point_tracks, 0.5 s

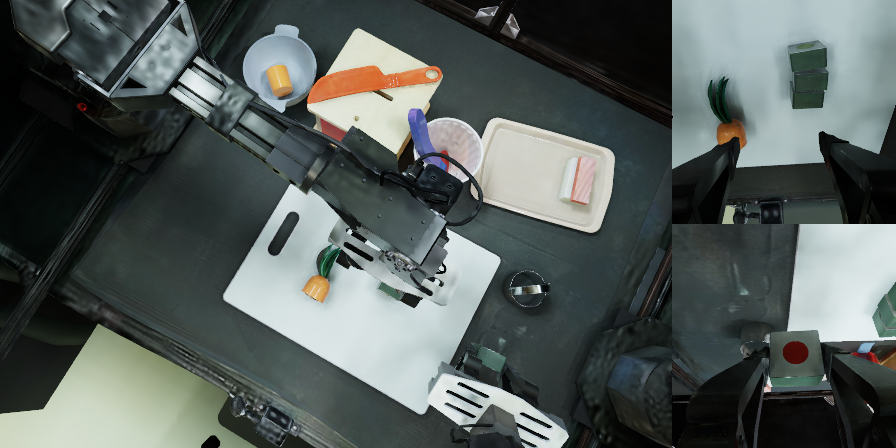R 199 181 575, 19 -26 95, -90 -43 6, 36. L 56 65 578, -2 21 98, 86 50 -8, 61. Camera 705, 0 -16 -99
0: (501.0, 422.2, 0.461)
1: (504.5, 369.0, 0.573)
2: (465.7, 349.9, 0.576)
10: (390.7, 261.1, 0.461)
11: (404.0, 287.6, 0.575)
12: (351.2, 256.9, 0.582)

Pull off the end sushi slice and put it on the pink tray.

0: (529.1, 354.5, 0.471)
1: (512.4, 306.7, 0.584)
2: (498.3, 301.4, 0.585)
10: (332.8, 235.0, 0.438)
11: (359.9, 269.0, 0.552)
12: (302.9, 235.2, 0.559)
